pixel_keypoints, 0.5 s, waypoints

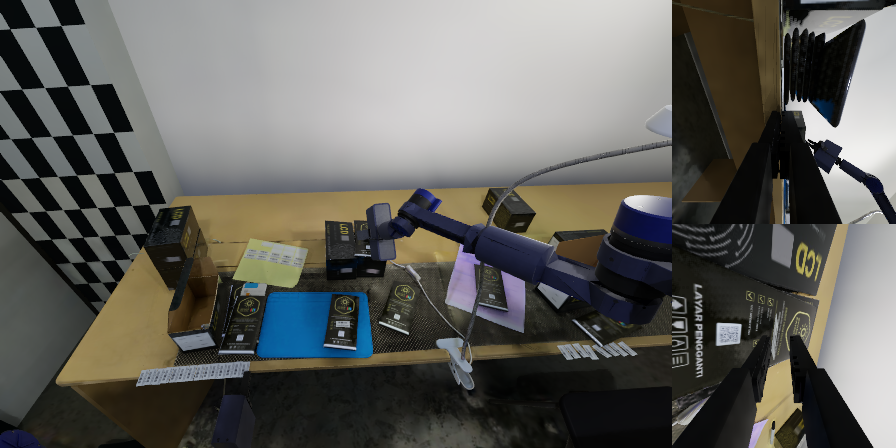R 108 34 902, -12 10 99, -11 -99 9, 14. L -218 375 709, -1 -64 77, 1 -77 -64, 1. Base. Camera 744, 1 -77 -64

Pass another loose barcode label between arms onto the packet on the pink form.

R545516496535530496534509497 L399829471411735478411739472 B500500500
